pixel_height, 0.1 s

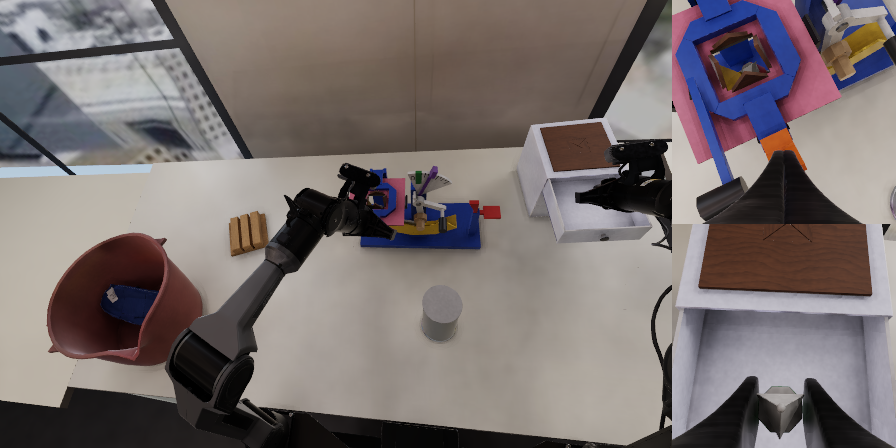R 410 687 441, 1 77 64, 100 0 -1, 21. L -57 660 408, 27 87 42, 85 -1 -53, 0. Camera 892, -16 84 52, 98 18 0

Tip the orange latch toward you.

R606190204500500500479 L369221230500501501500
